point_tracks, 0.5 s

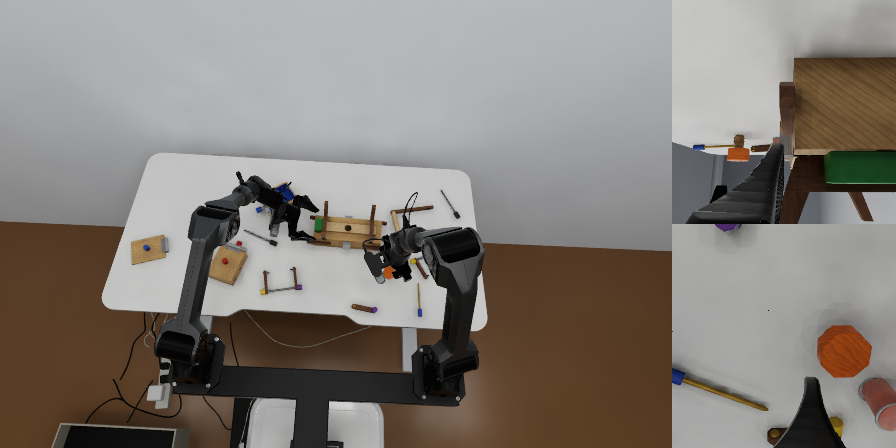R 169 128 1185, -2 43 90, -42 -82 39, 56. L -76 1 1275, 75 36 56, 8 -88 46, 99. Camera 1200, 2 -46 -89
0: (398.7, 251.7, 1.077)
1: (398.1, 277.5, 1.170)
2: (386.2, 255.7, 1.199)
10: (282.2, 210.3, 1.209)
11: (314.7, 208.4, 1.303)
12: (310.7, 240.9, 1.248)

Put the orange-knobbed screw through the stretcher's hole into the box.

0: (396.7, 255.1, 1.104)
1: (396.4, 280.4, 1.197)
2: (384.6, 258.8, 1.227)
10: (282.2, 210.4, 1.209)
11: (314.7, 208.6, 1.303)
12: (310.6, 241.1, 1.247)
